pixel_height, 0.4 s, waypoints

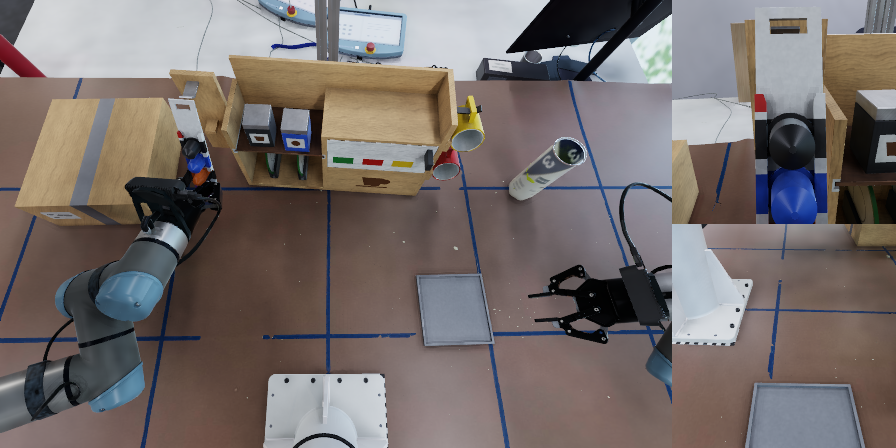R 410 632 57, -74 68 -5, -6 0 100, 43. L -281 608 332, 6 42 91, 100 0 -7, 47. Camera 811, 2 94 34, 100 -2 0

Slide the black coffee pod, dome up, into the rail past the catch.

R538308179500500500499 L203168203500500500460
